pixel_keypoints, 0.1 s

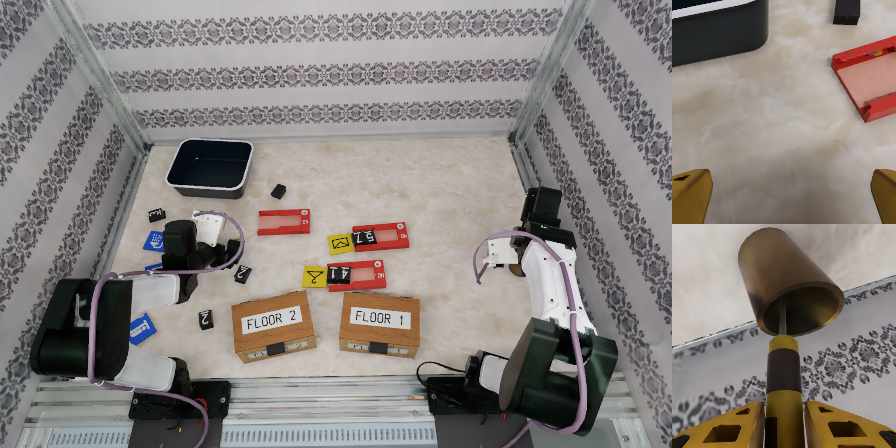R 438 65 858, 53 17 83, -2 -98 22, 17. L -282 35 991, 18 -35 92, 96 25 -9, 77. Camera 893, -3 -56 -83

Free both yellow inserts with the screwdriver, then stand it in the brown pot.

R691536534700552532698538527 L362548480408541477379514488
